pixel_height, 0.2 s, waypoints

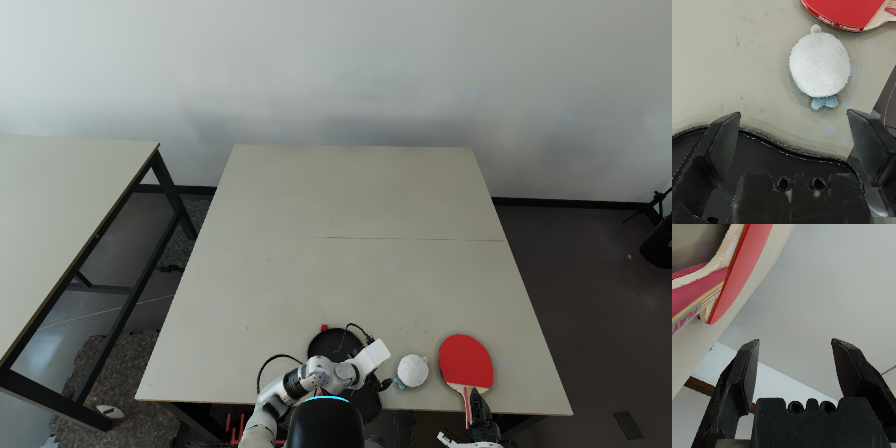R 351 940 254, 13 9 99, -50 -85 15, 58. L 110 930 330, 67 63 40, 51 0 -86, 83. Camera 1034, -1 74 67, 100 1 0

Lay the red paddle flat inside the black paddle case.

R479396098508503545501 L368360118502499496501
